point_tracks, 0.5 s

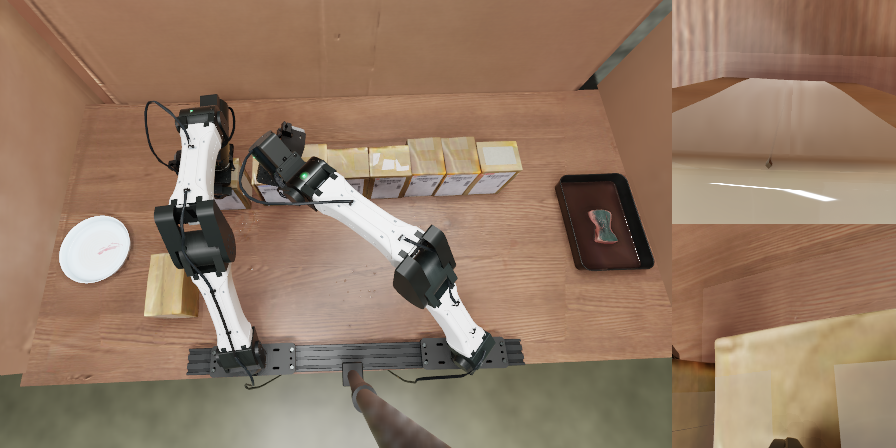R -147 -137 819, -39 -29 88, 88 15 44, 0. L -301 -113 894, -25 35 90, -6 -94 35, 93. Camera 908, -1 -32 -95
0: (287.0, 174.8, 0.714)
1: (269.7, 165.3, 0.815)
2: (277.8, 167.2, 0.823)
10: (216.7, 155.7, 0.786)
11: (220.8, 161.1, 0.914)
12: (218.5, 200.2, 0.875)

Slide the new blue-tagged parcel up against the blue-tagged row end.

0: (287.3, 176.2, 0.728)
1: (269.7, 166.1, 0.827)
2: (277.6, 168.0, 0.836)
10: (188.0, 149.0, 0.762)
11: (196.3, 154.1, 0.890)
12: (193.3, 194.6, 0.854)
